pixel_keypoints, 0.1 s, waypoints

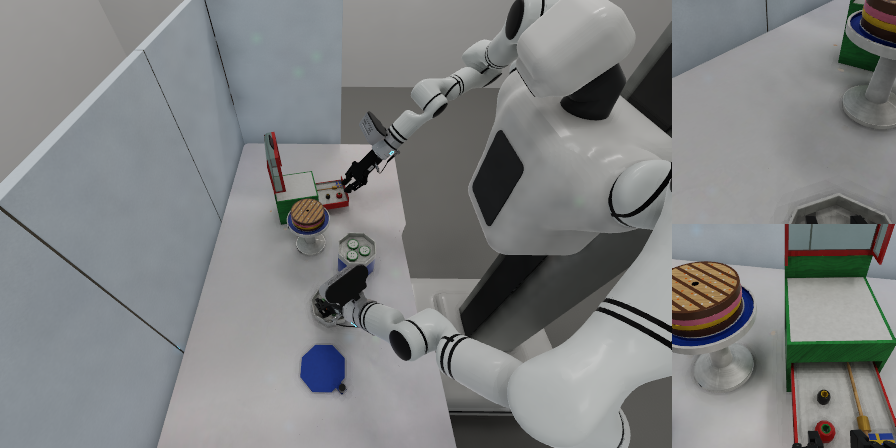R 33 -118 924, -63 59 50, -22 -76 61, 28. L -28 186 759, -47 4 88, 75 -51 42, 31. Camera 730, 0 -64 -77

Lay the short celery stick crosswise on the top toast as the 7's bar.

R538403502513453497509434503 L512623505496602503482618507
